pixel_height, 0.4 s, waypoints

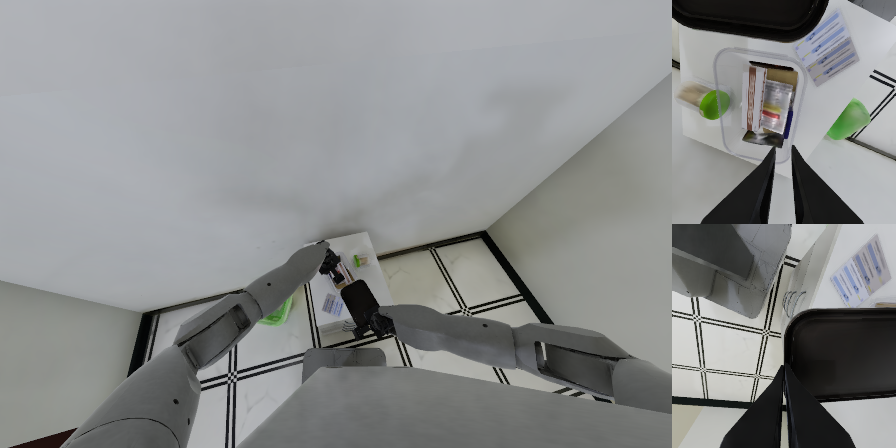R 161 937 108, -3 100 7, -46 -7 88, 2. L -27 928 339, 10 99 3, -81 10 -58, 19. Base. Camera 1074, 0 84 54, 100 0 0

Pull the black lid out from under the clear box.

R374324135499501499498 L329268154494470491493 B500500500
